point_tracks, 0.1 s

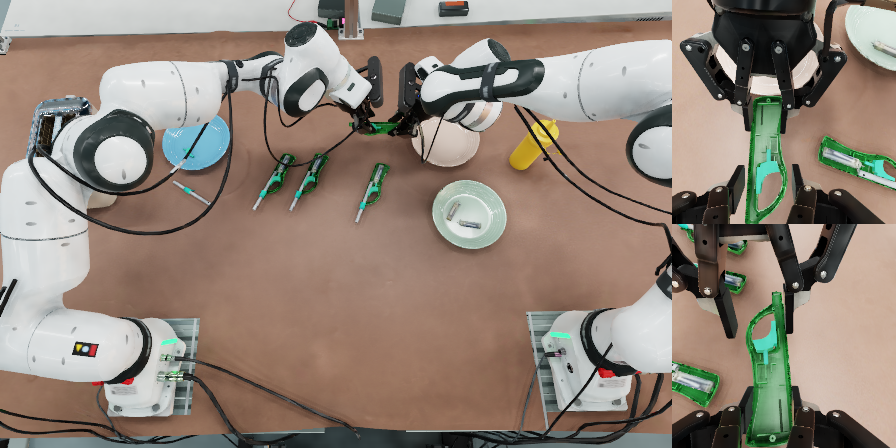R 158 -270 1114, -51 24 82, 8 -94 32, 37. L 94 -274 1083, 47 28 84, 0 95 -32, 46. Camera 1050, -2 -32 -95
0: (423.0, 106.1, 1.015)
1: (392.6, 135.8, 1.105)
2: (393.4, 118.0, 1.123)
10: (351.1, 98.1, 0.982)
11: (371.0, 133.0, 1.072)
12: (370.4, 111.8, 1.093)

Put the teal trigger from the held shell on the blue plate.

0: (422.9, 106.1, 1.015)
1: (392.9, 130.0, 1.111)
2: (393.1, 123.6, 1.118)
10: (353.5, 99.5, 0.995)
11: (373.5, 133.8, 1.084)
12: (372.8, 112.8, 1.105)
